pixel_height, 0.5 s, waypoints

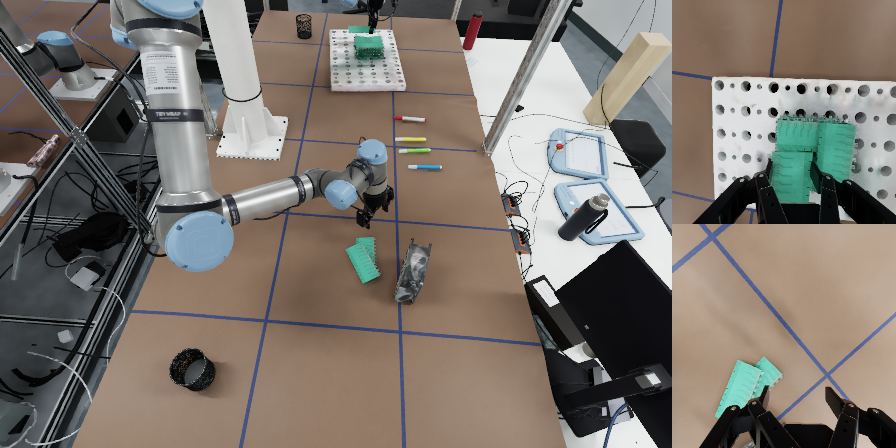R 145 916 666, 14 99 2, 71 -12 70, 87. L 189 866 1837, -11 99 7, 4 7 -100, 60. Camera 1004, 1 82 58, 100 -1 0

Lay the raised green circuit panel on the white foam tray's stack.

R361248056506541501501 L370029138500500500466
